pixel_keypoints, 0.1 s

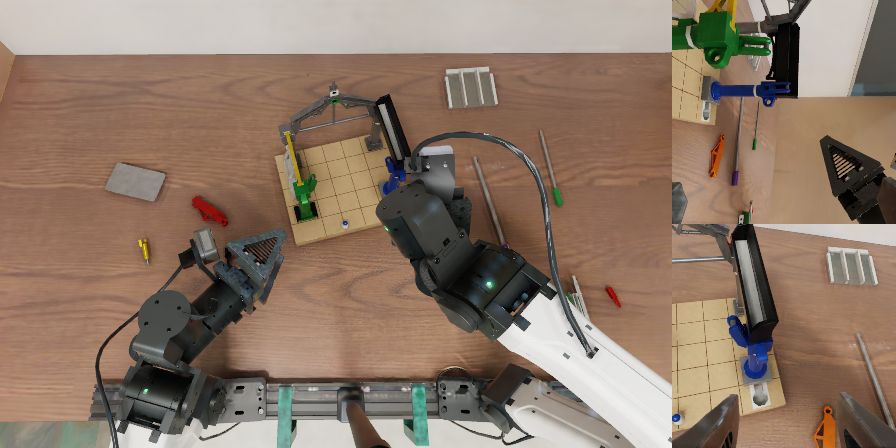R 130 -50 597, 7 -57 82, 99 -5 -12, 46. L -89 39 598, 64 -65 41, 16 -42 -89, 92. Camera 784, 0 -33 -94

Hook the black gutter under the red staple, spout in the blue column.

R583542563550473551595467555 L380626500442515497440558503
